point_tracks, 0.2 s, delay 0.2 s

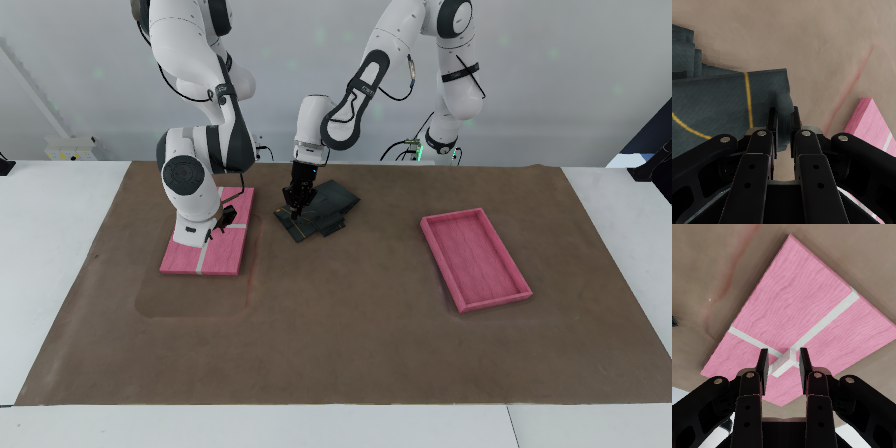R -325 22 909, -16 33 93, -82 49 -31, 31. L -121 -27 1022, -21 94 25, -59 8 -80, 12. Camera 894, 3 -58 -81
0: (206.7, 216.6, 0.797)
1: (224.2, 227.4, 0.916)
2: (206.6, 236.8, 0.901)
10: (303.4, 176.3, 0.992)
11: (292.3, 215.4, 1.009)
12: (299.5, 214.8, 1.035)

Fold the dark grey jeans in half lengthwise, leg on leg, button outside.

0: (206.7, 216.6, 0.797)
1: (224.2, 227.4, 0.917)
2: (206.6, 236.8, 0.901)
10: (307.1, 172.0, 0.988)
11: (296.5, 211.1, 1.009)
12: (300.8, 210.8, 1.026)
